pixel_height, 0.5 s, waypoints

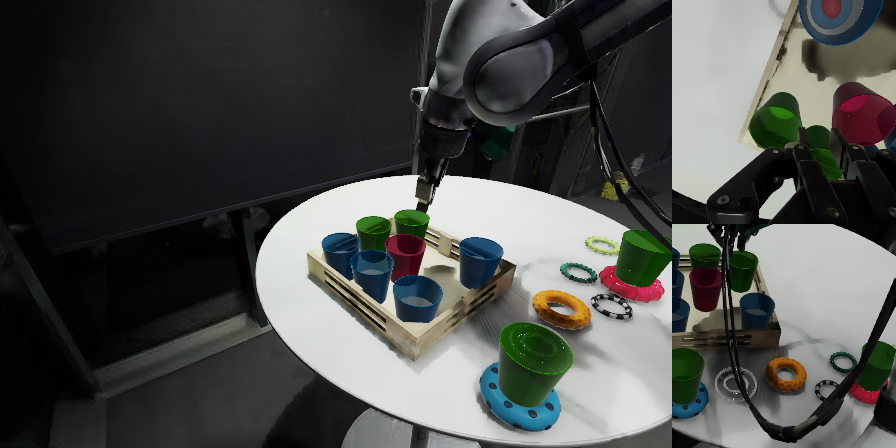R 166 292 600, -9 98 18, -48 11 -87, 27. Camera 448, -2 49 87, 100 4 0

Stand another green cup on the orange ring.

R412208134502502498501
